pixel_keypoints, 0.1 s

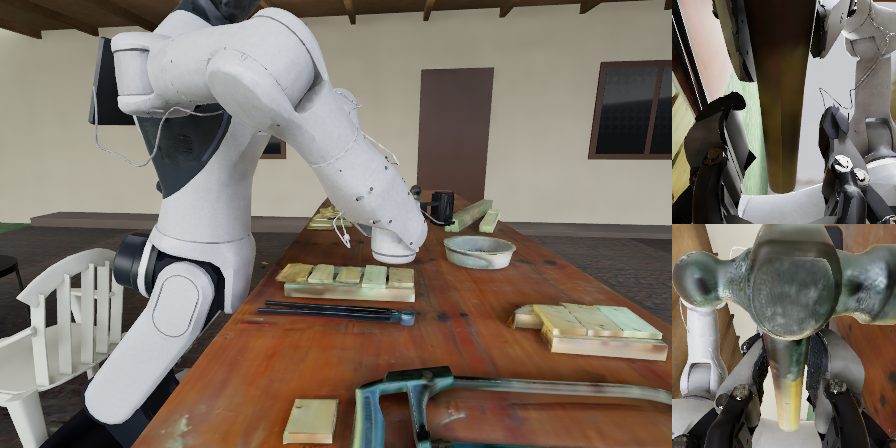R 125 -38 858, 13 -20 97, 0 98 20, 29. L 61 -40 862, -14 21 -97, 0 -98 -21, 51. Camera 318, 0 -98 -21

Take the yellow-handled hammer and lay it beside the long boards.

R555488501555464503555483498 L529463500527449499526499501
